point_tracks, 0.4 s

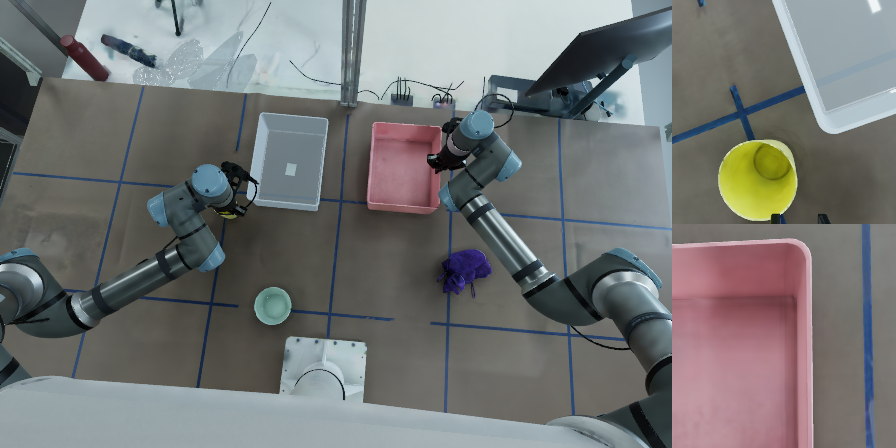R 345 -183 1289, -9 24 97, 99 12 6, 5. L -338 -48 1214, -12 19 97, 89 45 2, 29. Camera 1313, 0 -24 -97
0: (452.3, 154.8, 1.173)
1: (434.9, 169.1, 1.288)
2: (442.3, 170.0, 1.289)
10: (222.9, 199.4, 1.098)
11: (236.3, 212.5, 1.215)
12: (222.3, 205.5, 1.214)

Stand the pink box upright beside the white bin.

0: (451.1, 156.6, 1.186)
1: (430.5, 170.1, 1.300)
2: (444.7, 172.0, 1.303)
10: (222.8, 199.4, 1.097)
11: (236.2, 212.6, 1.215)
12: (222.1, 205.5, 1.214)
